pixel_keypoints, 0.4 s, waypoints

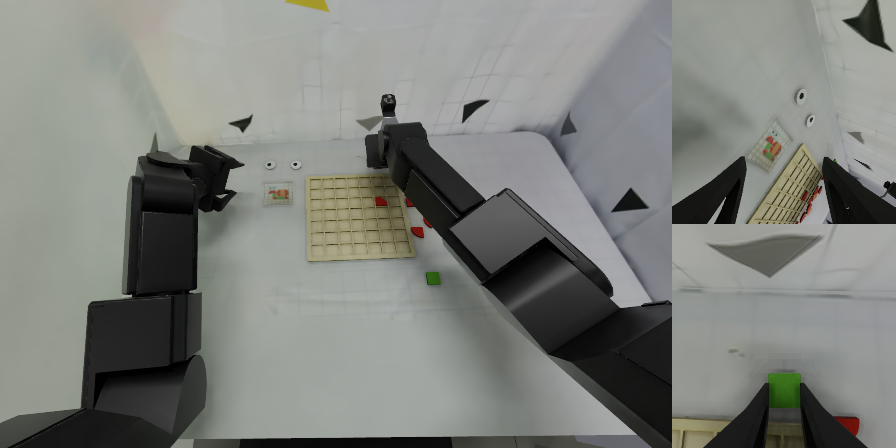R 108 -156 691, -5 -6 100, 99 -9 4, 23. L -205 -93 602, 36 -17 92, 35 -89 -30, 59. Base. Camera 555, 0 -50 -87

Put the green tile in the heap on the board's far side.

R557389515539405514553404512 L351435500405402498394460502 B500500500
